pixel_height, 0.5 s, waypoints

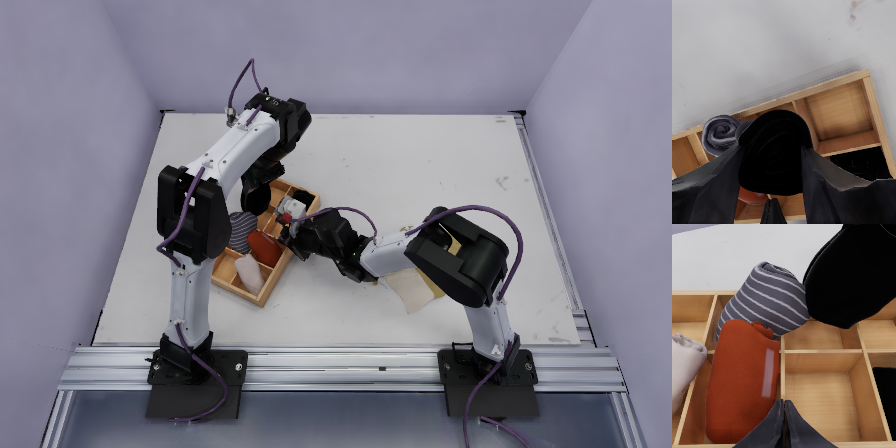R -131 799 380, -86 32 40, 43 0 91, 3. L -195 732 488, -57 80 19, 68 33 66, 43. Camera 860, 0 89 46, 100 0 0

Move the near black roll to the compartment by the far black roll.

R281239062500500500497 L256199073492495504457
